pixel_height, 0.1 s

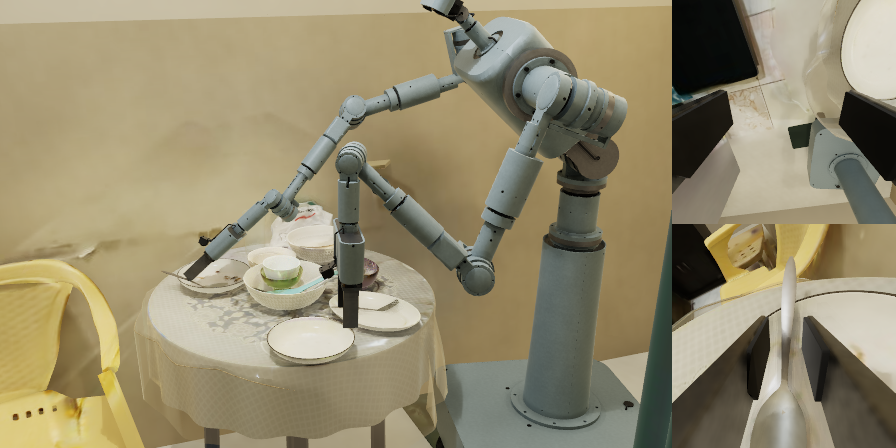R -396 833 1887, -73 67 -12, 5 23 97, 26. L 24 685 1364, 0 100 -3, -10 3 99, 88. Camera 882, 0 34 94, 100 0 0

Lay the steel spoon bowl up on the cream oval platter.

R191276042500500500499 L348311197500500500500
